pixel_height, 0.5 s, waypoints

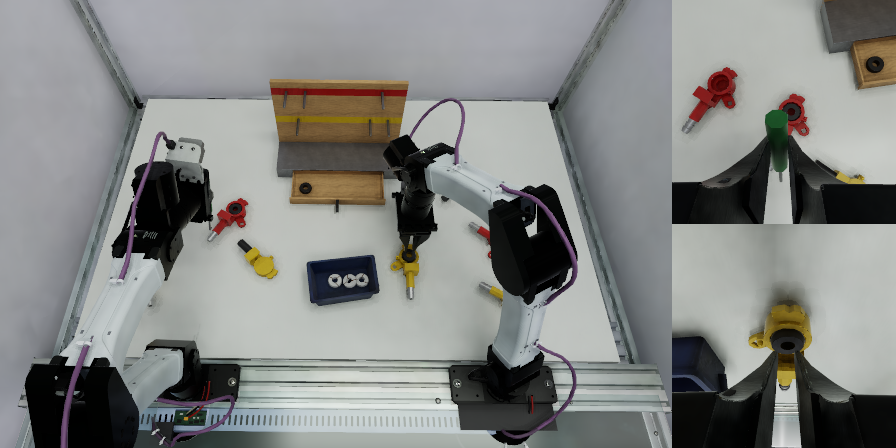R 160 885 456, -1 100 3, 100 1 1, 13. L -260 763 506, 13 47 87, 99 1 -16, 15. Camera 938, 0 87 50, 100 0 0

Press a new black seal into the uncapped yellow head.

R408253017495500498499 L206194175500500500485
